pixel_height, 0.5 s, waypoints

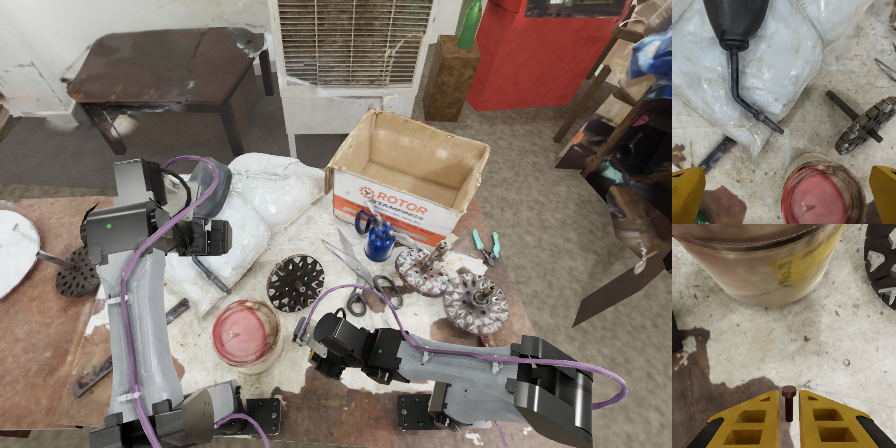R -37 815 202, -57 79 20, 37 3 93, 7. L -261 576 352, 0 87 49, 100 -1 2, 93. Camera 899, 1 83 56, 100 -1 0

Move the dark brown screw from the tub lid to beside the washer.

R307346057506502504493 L196238323
